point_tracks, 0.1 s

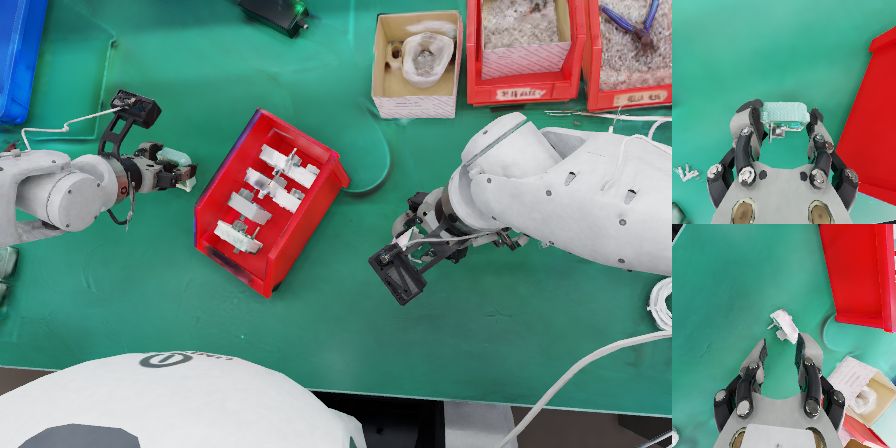R 113 24 758, -29 32 90, -60 -79 9, 41. L -274 -102 926, 38 -26 89, 90 32 -30, 57. Camera 850, -23 -22 -95
0: (458.7, 212.0, 0.650)
1: (429.9, 258.6, 0.755)
2: (403.2, 224.0, 0.761)
10: (124.3, 177.1, 0.820)
11: (194.2, 171.0, 0.915)
12: (157.4, 158.0, 0.938)

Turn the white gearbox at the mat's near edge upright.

0: (442.3, 206.7, 0.644)
1: (426.5, 253.4, 0.752)
2: (395.5, 223.1, 0.759)
10: (123.2, 192.3, 0.826)
11: (183.5, 170.5, 0.919)
12: (166.1, 164.3, 0.930)
